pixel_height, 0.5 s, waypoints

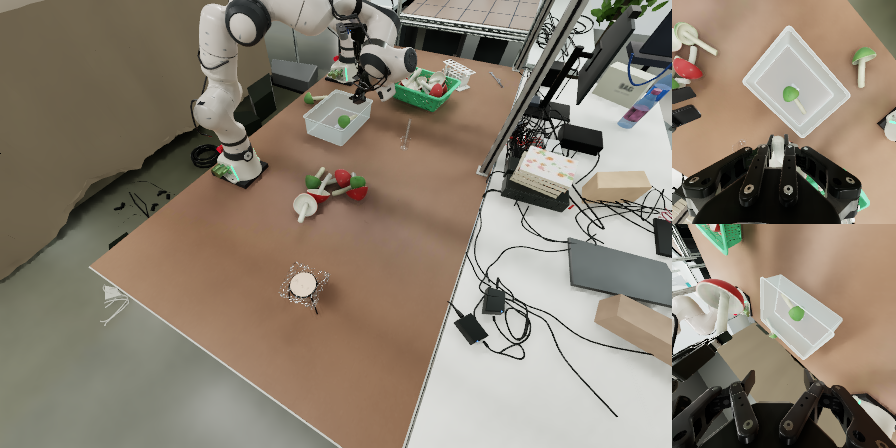R 57 574 1143, -49 57 66, -19 67 -72, 81. L 94 554 1298, 4 100 0, -21 1 98, 20. Camera 874, -2 80 59, 100 2 0

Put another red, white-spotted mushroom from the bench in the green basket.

R335127241488437470499 L396060309505481489480
